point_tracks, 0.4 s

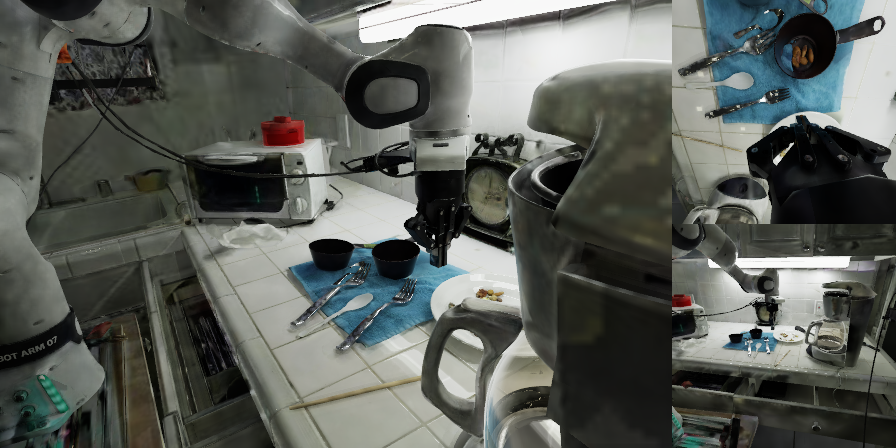R 170 57 647, 9 92 38, 84 -27 47, 7. Camera 374, -7 -93 -36
0: (439.4, 189.4, 0.602)
1: (432.4, 261.0, 0.641)
2: (444.2, 255.9, 0.654)

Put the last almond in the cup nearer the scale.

0: (412.8, 180.9, 0.651)
1: (409.9, 247.4, 0.691)
2: (418.3, 244.0, 0.700)
